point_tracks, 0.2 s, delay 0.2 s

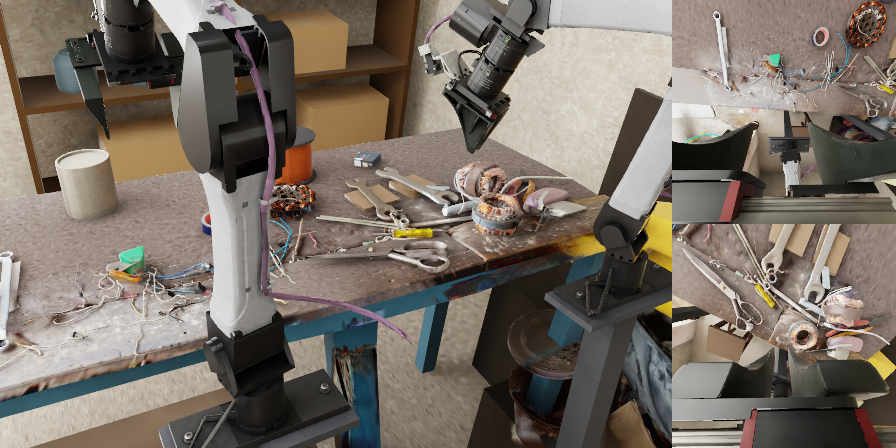R 238 -142 1056, -35 67 66, 59 -39 71, 21. L -257 -136 797, -22 56 80, 89 -23 40, 87. Camera 570, 0 -88 -48
0: (509.6, 85.9, 0.977)
1: (467.7, 145.8, 1.042)
2: (477.6, 138.8, 1.071)
10: (137.1, 48.3, 0.702)
11: (181.2, 114.3, 0.819)
12: (98.5, 127.1, 0.776)

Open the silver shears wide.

0: (484.8, 117.7, 0.980)
1: (444.3, 177.1, 1.038)
2: (451.6, 168.5, 1.069)
